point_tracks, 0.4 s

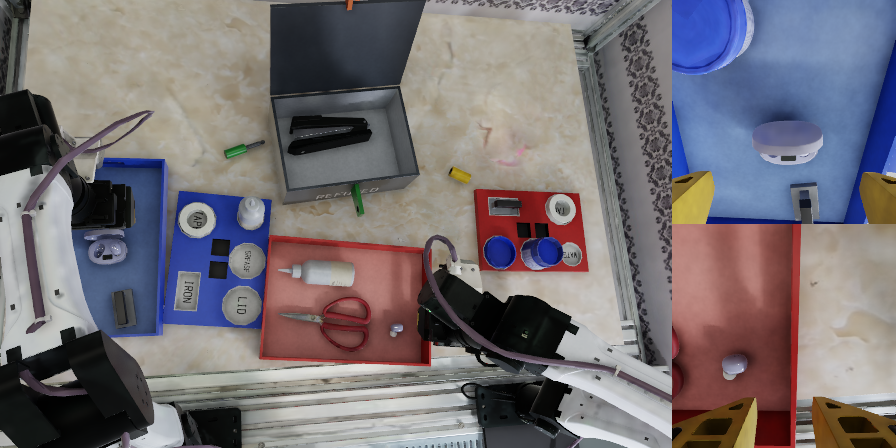R 167 160 801, -20 13 97, 98 9 19, 27. L -359 -10 714, -19 21 96, 98 -5 21, 72. Camera 860, 19 -21 -96
0: (472.4, 326.7, 0.684)
1: (424.3, 320.2, 0.796)
2: (450.9, 321.7, 0.805)
10: (63.3, 194.9, 0.599)
11: (124.8, 215.5, 0.723)
12: (57.1, 218.3, 0.704)

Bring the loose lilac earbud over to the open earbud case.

0: (472.0, 326.7, 0.689)
1: (425.4, 319.9, 0.802)
2: (451.8, 321.4, 0.810)
10: (63.4, 194.9, 0.599)
11: (124.8, 215.6, 0.723)
12: (57.1, 218.3, 0.704)
